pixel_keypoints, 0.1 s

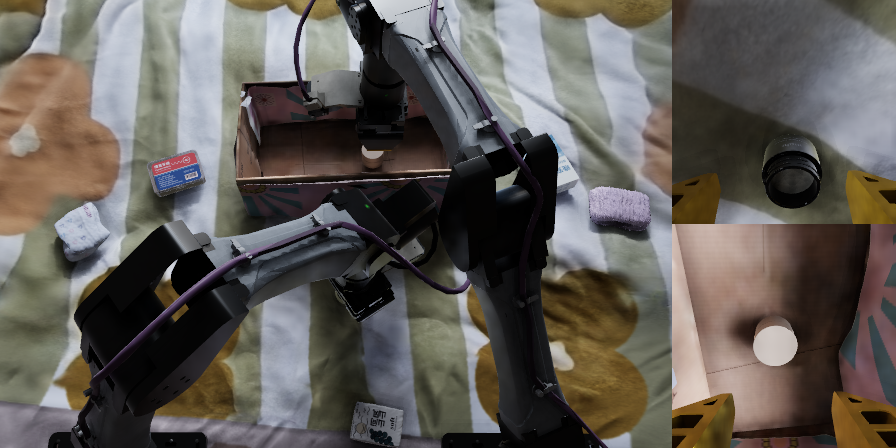R 57 -142 859, -3 36 93, -1 -93 36, 45. L 23 81 856, -1 30 95, 54 81 -24, 61. Camera 865, 1 -38 -93

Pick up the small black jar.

R552259440542365452540296450 L519564515527633511497558512
